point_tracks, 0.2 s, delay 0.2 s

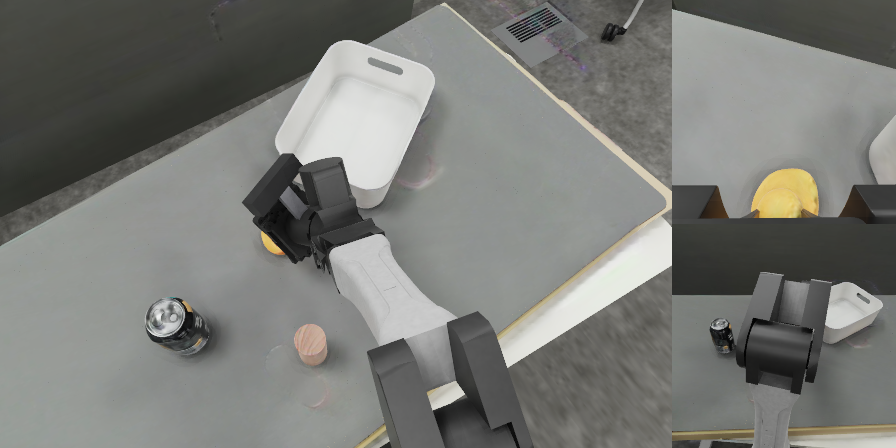R -85 19 777, -65 -11 75, 54 -76 36, 30. Camera 759, -1 -42 -91
0: (331.6, 246.1, 0.687)
1: (275.2, 247.4, 0.768)
2: (293.0, 224.0, 0.786)

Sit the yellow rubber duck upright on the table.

0: (331.5, 246.0, 0.686)
1: (270.4, 253.8, 0.763)
2: (297.6, 218.0, 0.790)
